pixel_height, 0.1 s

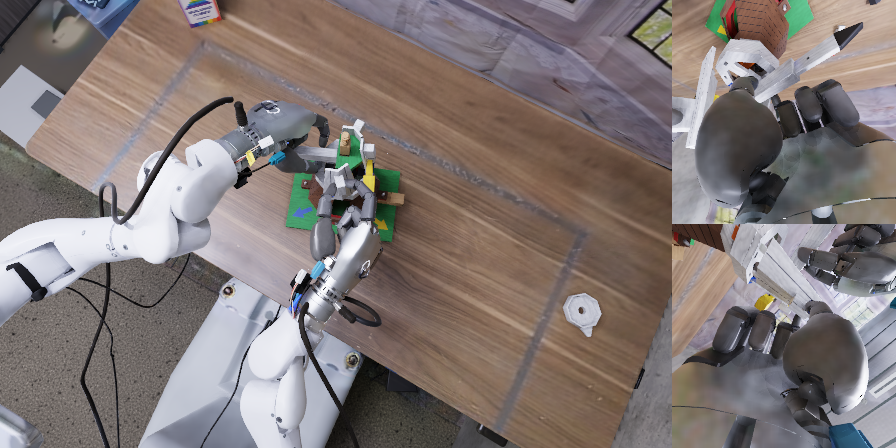R 8 651 216, -22 13 97, -97 3 -23, 12, tips -32 -156 234, -32 -174 235, -13 -152 139, 9 -147 136, 26 -157 126. L -29 709 293, 38 93 -4, 15 -2 99, 27, tips -35 140 238, -35 175 237, -12 143 142, 9 141 144, 23 151 131. Camera 956, 0 97 23, 100 0 0

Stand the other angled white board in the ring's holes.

R344181303500499500488t500500500 L320154246500500500503t500501500i500499500m500500500
